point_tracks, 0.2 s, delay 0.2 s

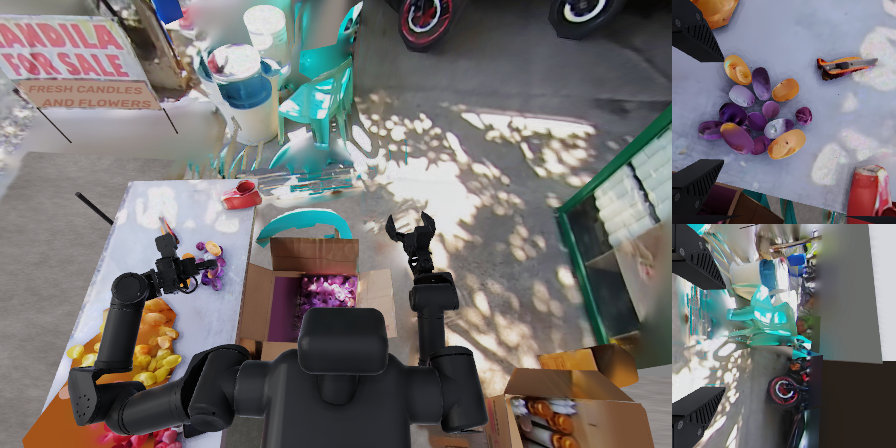R 245 -42 1200, -13 -72 68, 99 -11 7, 108. L -476 165 1150, -13 18 97, 93 -31 18, 108. Camera 1198, 0 -49 -87
0: (414.6, 237.4, 1.118)
1: (387.3, 214.2, 1.196)
2: (422.4, 210.4, 1.205)
10: (185.6, 270.7, 1.033)
11: (215.2, 266.2, 1.162)
12: (177.4, 278.9, 1.139)

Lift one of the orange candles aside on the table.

10: (185.8, 270.2, 1.034)
11: (214.8, 266.0, 1.162)
12: (178.3, 278.3, 1.140)
